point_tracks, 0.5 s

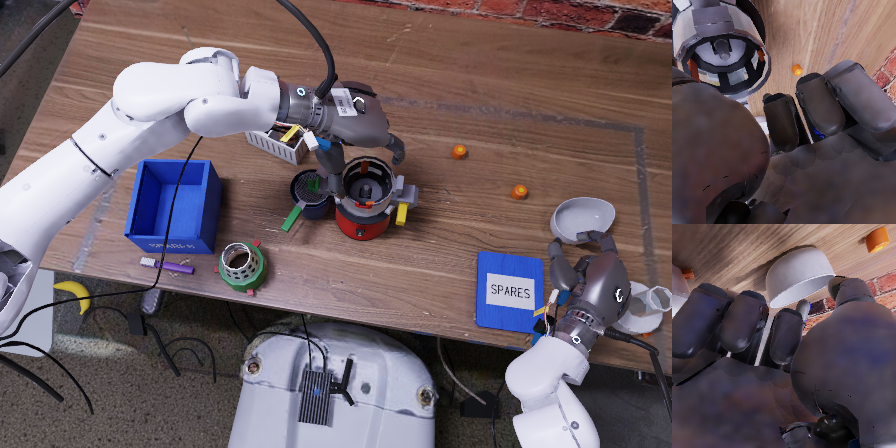R 402 28 789, -6 -48 88, -98 18 4, 26, tips -49 -146 230, -48 -179 231, -20 -138 138, 3 -141 131, 16 -149 122. L 40 -82 726, -1 37 93, 81 -55 22, 92, tips -83 120 213, -86 227 212, -36 150 119, -14 155 117, 2 161 108. Camera 810, 0 -36 -93
0: (608.8, 281.2, 0.684)
1: (582.0, 238.0, 0.788)
2: (555.2, 242.8, 0.790)
3: (-0.049, -0.146, 0.230)
4: (-0.048, -0.179, 0.231)
5: (-0.020, -0.138, 0.138)
6: (0.003, -0.141, 0.131)
7: (0.016, -0.149, 0.122)
10: (366.5, 130.0, 0.615)
11: (388.7, 154.1, 0.739)
12: (332.5, 190.9, 0.714)
13: (-0.083, 0.120, 0.213)
14: (-0.086, 0.227, 0.212)
15: (-0.036, 0.150, 0.119)
16: (-0.014, 0.155, 0.117)
17: (0.002, 0.161, 0.108)

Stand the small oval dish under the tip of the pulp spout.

0: (608.7, 281.1, 0.684)
1: (581.6, 238.0, 0.788)
2: (555.4, 242.7, 0.790)
4: (-0.048, -0.180, 0.232)
10: (367.2, 118.8, 0.592)
11: (390.6, 145.1, 0.716)
12: (331.3, 183.7, 0.691)
